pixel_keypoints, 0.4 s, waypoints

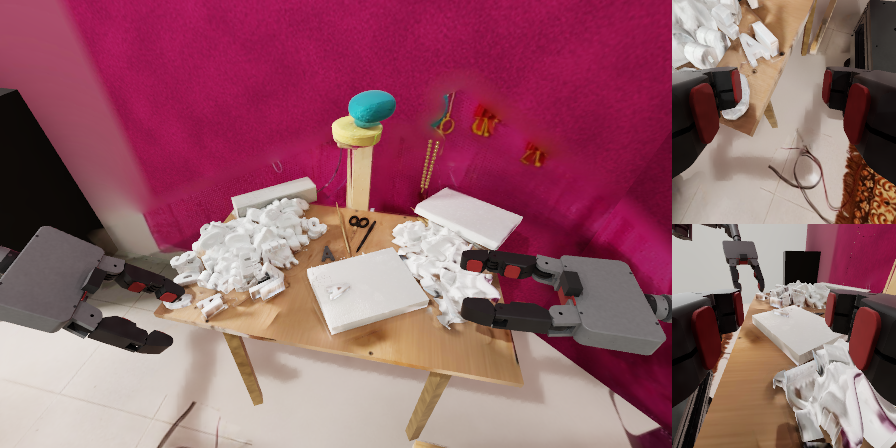R 271 121 654, -95 -9 29, 28 -63 73, 106. L -377 211 720, 64 50 58, 12 68 -72, 106. Base. Camera 668, 0 -76 -65

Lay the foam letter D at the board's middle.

R698601500632623504631557497 L276619487326683496337609495 B500500502
